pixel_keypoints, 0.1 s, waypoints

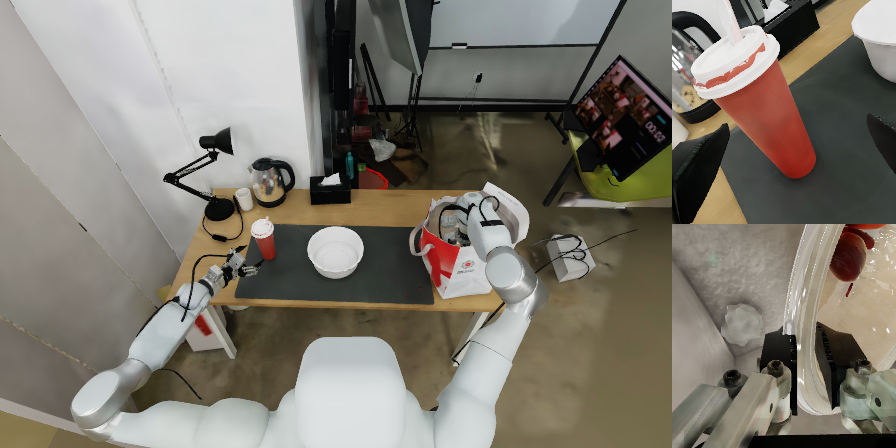R 495 125 1262, 22 60 77, 14 -80 58, 11. L -311 111 1251, 49 -41 77, 76 64 -14, 83. Camera 1161, -2 -67 -75

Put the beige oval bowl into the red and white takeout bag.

R628523502627552504626546498 L395568502429555500406530505
